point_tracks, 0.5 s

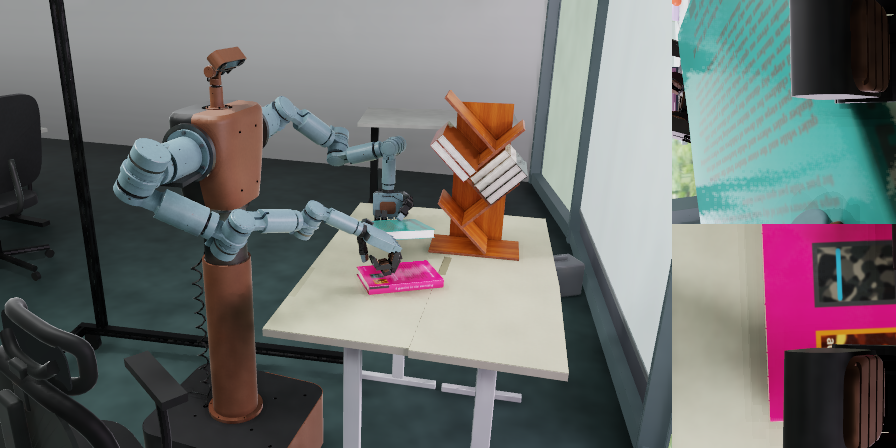R 117 126 1969, -41 82 39, -87 -48 10, 45, tips -75 -72 110, -80 -125 116, -59 -139 115, -14 -82 63, 5 -92 54. L 221 8 2249, 5 36 -93, -36 87 32, 20, tips -65 85 94, -74 119 110, -50 129 109, -12 83 62, 8 91 53. Camera 856, 0 -94 -34
0: (391.3, 233.2, 1.922)
1: (383.3, 270.2, 1.966)
2: (364.8, 259.9, 1.973)
3: (-0.075, -0.072, 0.110)
4: (-0.080, -0.125, 0.116)
5: (-0.059, -0.139, 0.115)
6: (-0.014, -0.082, 0.063)
7: (0.005, -0.092, 0.054)
10: (394.2, 214.3, 2.361)
11: (396.4, 231.2, 2.256)
12: (400.9, 221.2, 2.243)
13: (-0.065, 0.085, 0.094)
14: (-0.074, 0.119, 0.110)
15: (-0.050, 0.129, 0.109)
16: (-0.012, 0.083, 0.062)
17: (0.008, 0.091, 0.053)

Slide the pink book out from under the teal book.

0: (391.9, 236.0, 1.933)
1: (384.3, 273.0, 1.976)
2: (365.2, 262.4, 1.983)
10: (394.2, 214.3, 2.361)
11: (396.9, 230.3, 2.255)
12: (400.5, 222.2, 2.244)
13: (-0.065, 0.085, 0.095)
14: (-0.074, 0.120, 0.110)
16: (-0.012, 0.082, 0.061)
17: (0.008, 0.092, 0.053)
